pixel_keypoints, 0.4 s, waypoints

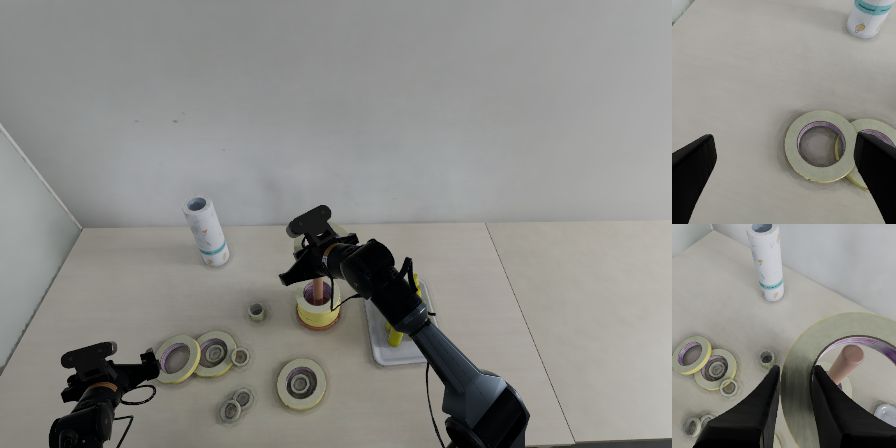R -63 59 716, -50 -3 87, 79 -44 44, 23. L -445 290 752, -30 -9 95, 94 -22 27, 99. Camera 963, 2 -66 -75

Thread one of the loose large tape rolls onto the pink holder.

R487533560458532562466526547 L271753500321692501255722499
